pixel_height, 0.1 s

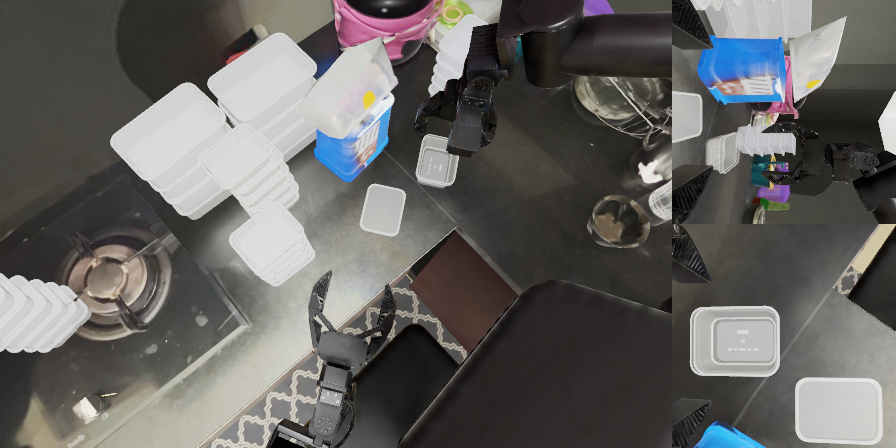R 226 781 444, 0 100 1, -97 0 24, 97. L 43 758 166, 24 0 97, 97 0 -24, 97. Camera 891, 0 95 32, 100 0 0

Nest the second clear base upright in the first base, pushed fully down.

done
